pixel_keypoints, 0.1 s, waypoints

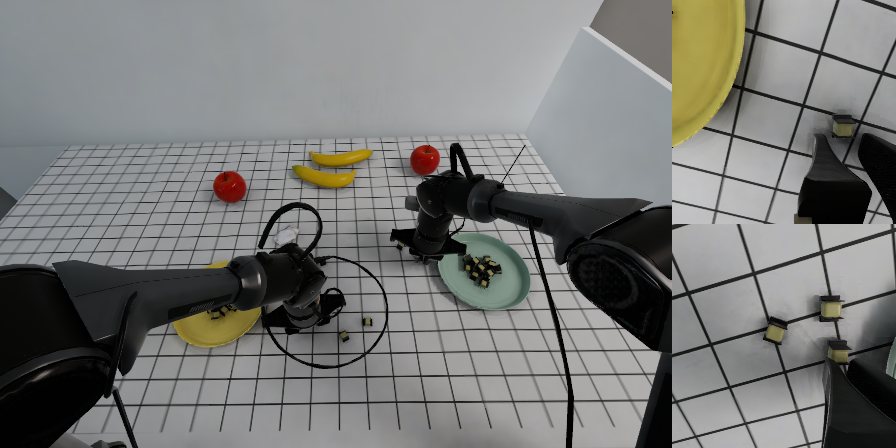R 185 73 661, 6 52 85, 96 21 -19, 12. L -55 187 584, -1 52 86, 96 -23 15, 30. Camera 583, -3 -63 -78

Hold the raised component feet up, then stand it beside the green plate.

R597509510581547507590550510 L466617500485638501458650499
